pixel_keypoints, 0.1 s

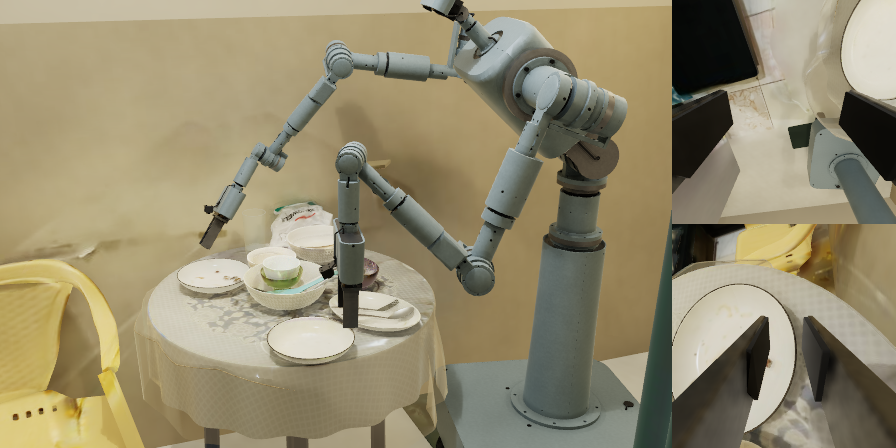R -374 54 2166, -48 87 -8, -29 -7 96, 26. L 24 176 1516, 0 95 32, -10 -32 94, 88. Camera 882, 0 -94 -34

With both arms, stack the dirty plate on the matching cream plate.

R392476501372531503371529499 L512547500509613500515647500
